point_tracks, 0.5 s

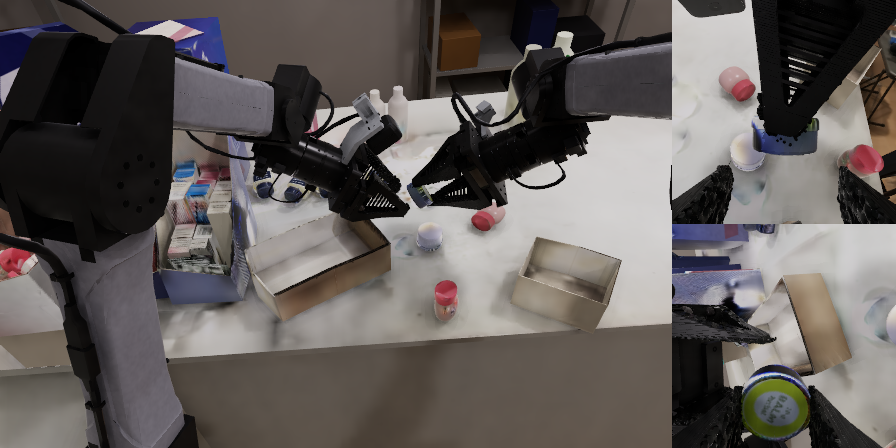R 124 -47 633, -78 34 53, 61 63 48, 38. L 82 -37 637, 89 35 30, 5 57 -82, 61. Camera 549, -9 -72 -69
0: (513.4, 152.0, 0.570)
1: (416.0, 175.1, 0.619)
2: (437.7, 203.4, 0.647)
10: (316.4, 163.1, 0.601)
11: (400.6, 213.0, 0.604)
12: (391.1, 182.1, 0.670)

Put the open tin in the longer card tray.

0: (513.3, 153.0, 0.572)
1: (418.5, 179.2, 0.624)
2: (436.0, 201.9, 0.646)
10: (330.2, 164.8, 0.603)
11: (413.9, 214.8, 0.606)
12: (402.8, 184.4, 0.672)
